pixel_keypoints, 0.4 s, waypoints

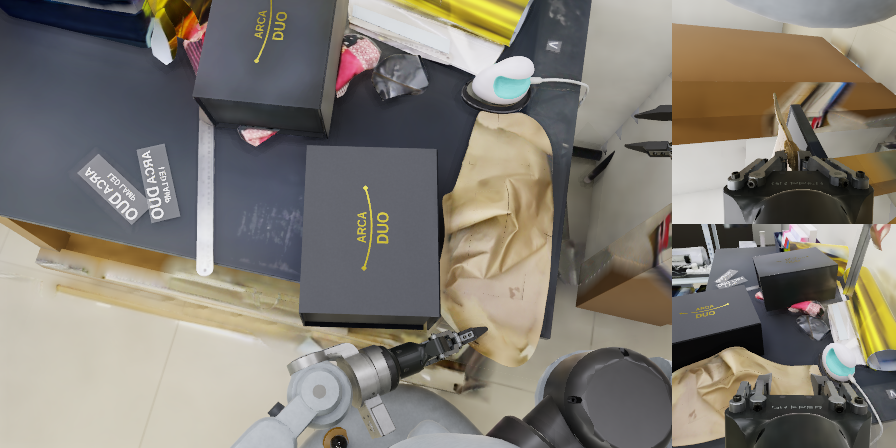R 421 -130 903, -71 -10 70, 39 -88 28, 47. L 234 175 1047, 89 -23 40, -29 39 88, 12. Camera 1091, 0 -30 -95

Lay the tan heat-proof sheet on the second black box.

R879361500793390501804334500 L585693471645659467651655477
